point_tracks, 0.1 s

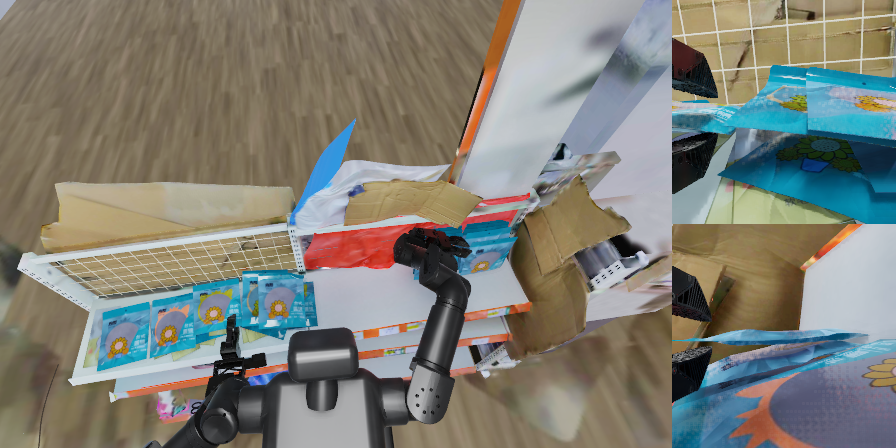R 517 94 1358, 93 15 35, -13 -72 68, 25. L -391 365 1350, -13 -63 76, 2 77 64, 33. Camera 1375, -2 -56 -83
0: (444.0, 244.3, 1.317)
1: (471.6, 252.8, 1.343)
2: (467.1, 243.9, 1.374)
10: (231.4, 346.6, 1.259)
11: (236.0, 322.6, 1.368)
12: (233.1, 314.4, 1.333)

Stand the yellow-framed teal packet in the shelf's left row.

0: (433.1, 246.8, 1.296)
1: (461.9, 256.4, 1.319)
2: (456.3, 245.0, 1.357)
10: (231.1, 352.4, 1.271)
11: (233.6, 323.5, 1.360)
12: (232.1, 320.3, 1.340)
